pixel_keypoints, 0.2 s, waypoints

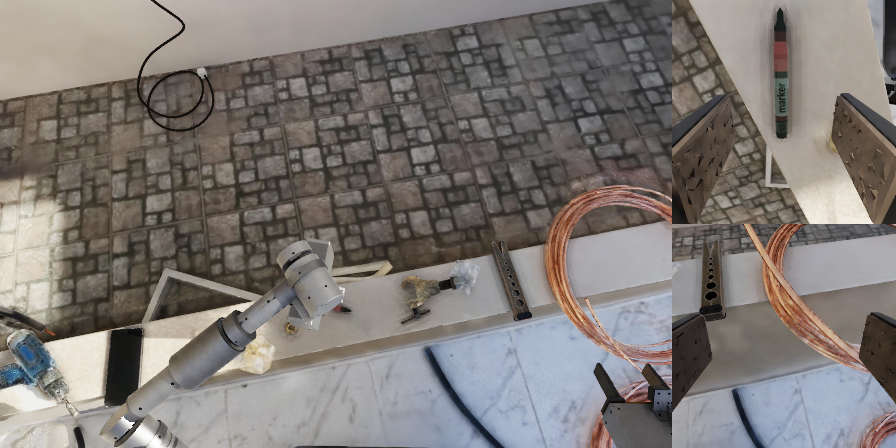R 520 270 767, 3 -51 86, 100 0 -3, 78. L -32 155 882, 9 37 92, -20 92 -35, 49. Camera 972, -2 -35 -93

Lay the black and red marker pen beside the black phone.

R829817502759723502814724502 L476592502481634504488589501
